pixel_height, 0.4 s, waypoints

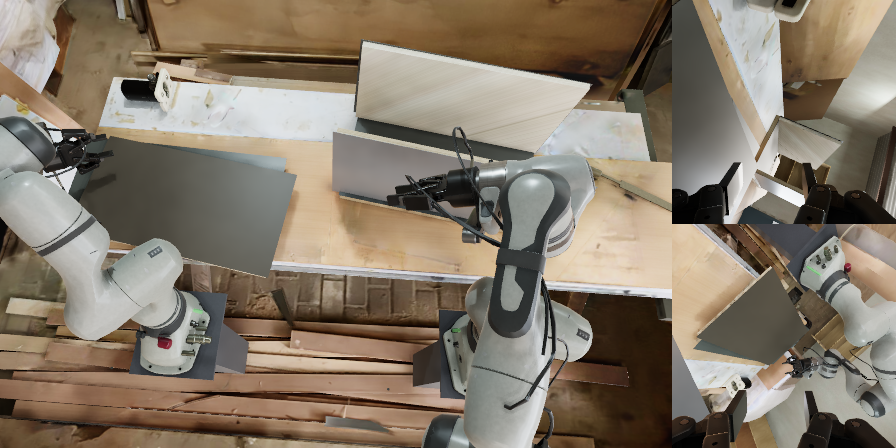R 139 838 398, -86 50 11, -44 -60 -67, 52. L -637 1111 680, 90 19 40, 3 -92 38, 53. Camera 1274, 1 93 37, 100 -2 0

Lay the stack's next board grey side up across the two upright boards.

R326199401483510499501 L064143154530495497501
